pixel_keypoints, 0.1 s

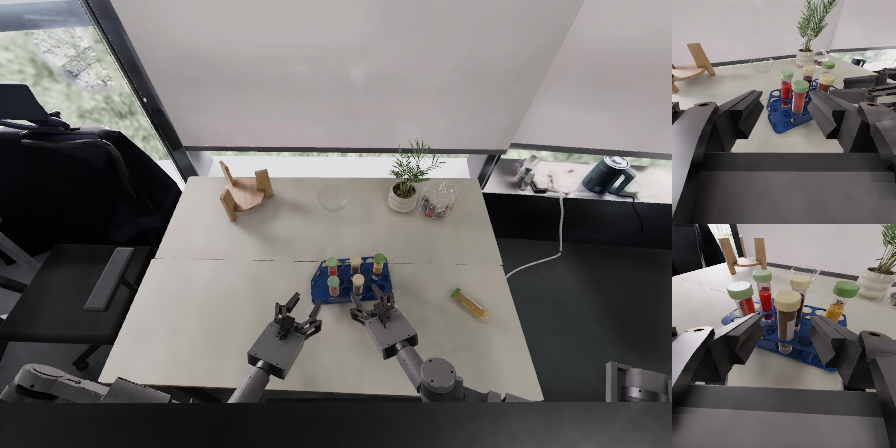R 80 195 902, -33 -42 84, 92 -33 20, 52. L -75 206 842, 37 -48 80, 92 29 -25, 52. Base. Camera 945, -2 -60 -80

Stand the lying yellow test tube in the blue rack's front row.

R558639468524611476549593479 L449668500485625499459608501 B500500500
